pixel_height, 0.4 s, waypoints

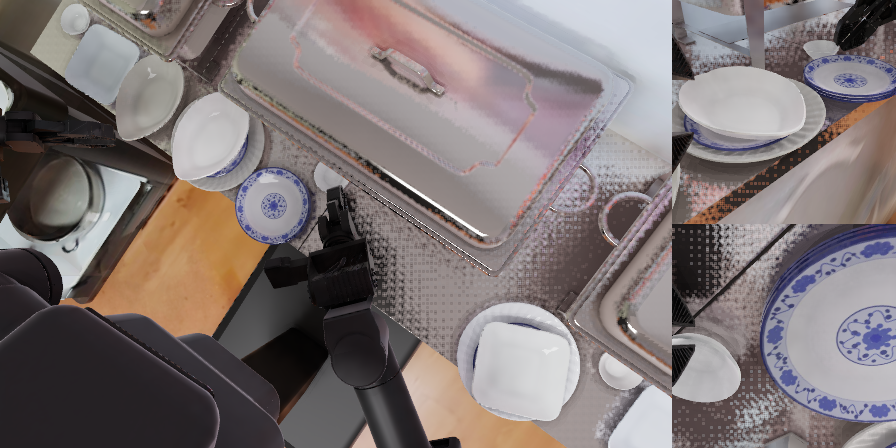R -153 827 108, -17 76 62, -19 -65 74, 13. L -573 732 214, 84 54 6, -54 84 -7, 37. Camera 862, -18 98 6, 98 18 0

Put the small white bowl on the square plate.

R336191028500500499493 L109136130500500500501
